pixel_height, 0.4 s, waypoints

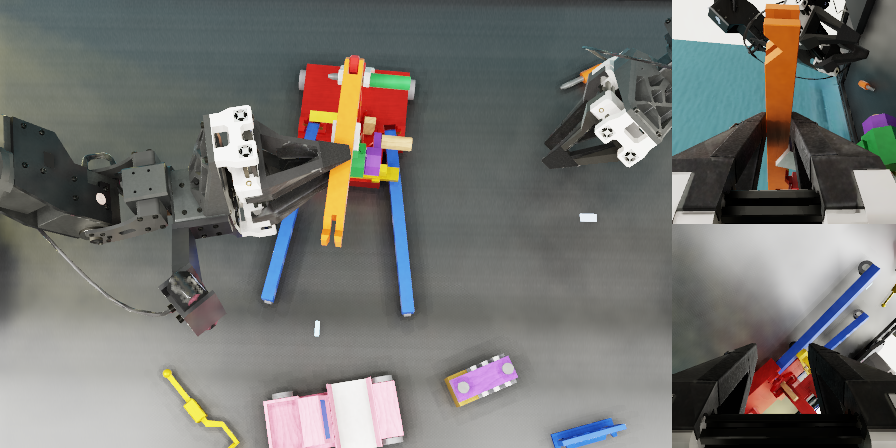R 210 708 274, -64 68 -35, -28 -63 -72, 34. L -7 596 221, 99 1 16, 1 99 -11, 14. Camera 780, -1 96 27, 100 1 0

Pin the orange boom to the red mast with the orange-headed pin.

R581120057536459486499 L337163185500500500486
